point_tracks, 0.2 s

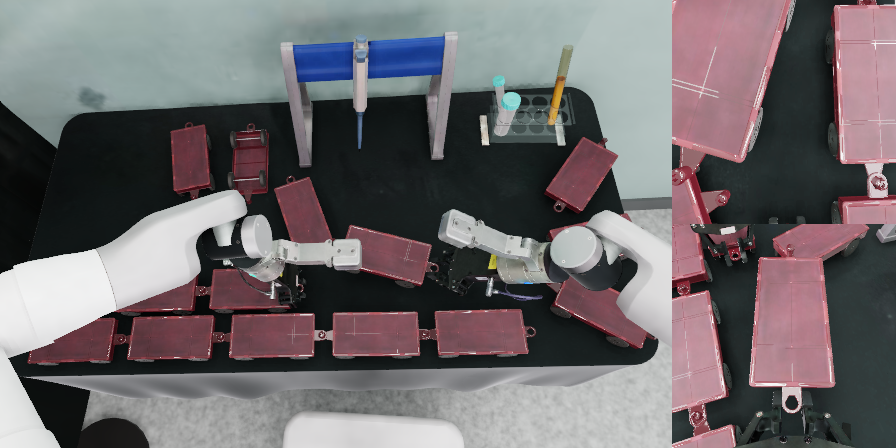R 175 77 824, -62 12 78, 30 -88 37, 18. L -68 118 880, 29 38 88, 0 92 -40, 18. Camera 886, -7 -40 -92
0: (498.3, 265.2, 0.730)
1: (434.7, 278.7, 0.817)
2: (439.5, 258.6, 0.831)
10: (272.4, 268.4, 0.775)
11: (298.8, 297.8, 0.873)
12: (299.3, 277.9, 0.888)

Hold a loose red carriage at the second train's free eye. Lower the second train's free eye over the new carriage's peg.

0: (489.1, 260.3, 0.731)
1: (427.1, 276.4, 0.815)
2: (427.9, 265.3, 0.823)
10: (272.4, 268.4, 0.775)
11: (298.8, 293.0, 0.876)
12: (299.1, 282.5, 0.884)
